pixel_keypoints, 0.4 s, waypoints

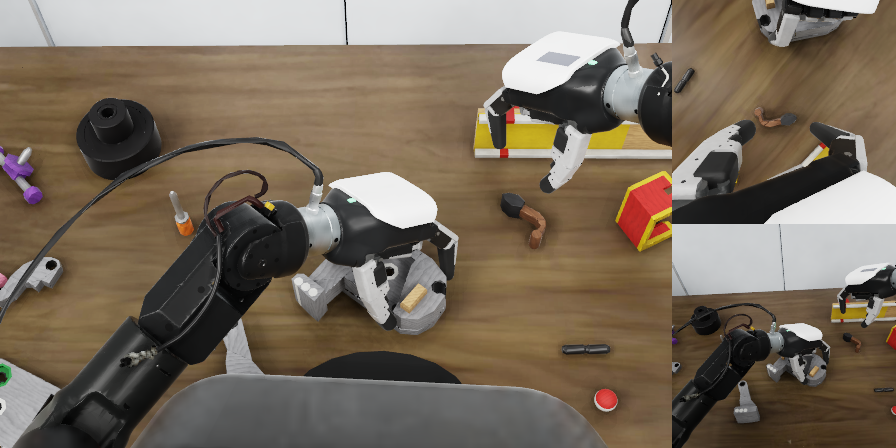R 191 -67 904, -16 65 74, -62 -65 44, 55, tips -5 102 187, -5 176 181, -14 122 115, -33 124 111, -52 127 109. L 85 70 925, 38 77 52, 76 -58 30, 69, tips 9 95 185, 8 183 179, 17 123 114, 36 124 110, 55 127 108. Camera 864, -6 -52 -85

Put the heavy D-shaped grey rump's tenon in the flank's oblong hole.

R728263500716439498659365502t500500500i500500500 L542467499619554503543647497t500495500i500504500
